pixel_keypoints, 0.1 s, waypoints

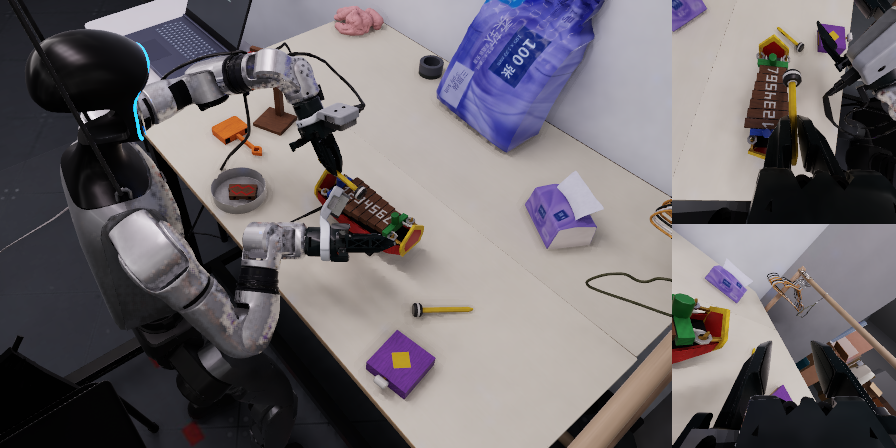R 84 31 901, 100 2 -6, -6 1 -100, 44. L 0 -100 997, 40 87 28, -64 48 -59, 8. Camera 851, 0 -66 -75

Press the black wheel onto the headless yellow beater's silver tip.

R504528477566550514573581517 L478329503499423524506415517
